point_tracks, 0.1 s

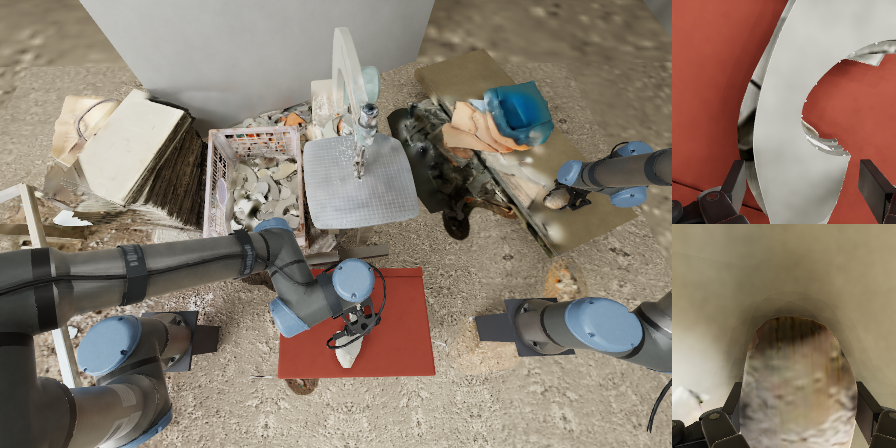R 892 -97 1093, -2 38 92, 23 90 -37, 72. L 25 213 768, -2 38 92, -92 35 -17, 76. Camera 1144, 2 -38 -93
0: (583.1, 184.5, 0.982)
1: (551.5, 190.2, 1.110)
2: (563.6, 210.1, 1.075)
10: (347.6, 293.2, 0.657)
11: (329.2, 306.1, 0.760)
12: (360.4, 292.7, 0.776)

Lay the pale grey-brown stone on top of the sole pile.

0: (588.6, 181.5, 0.961)
1: (558.4, 191.8, 1.081)
2: (565.3, 203.2, 1.062)
10: (347.8, 292.8, 0.653)
11: (327.4, 306.7, 0.755)
12: (362.4, 291.7, 0.772)
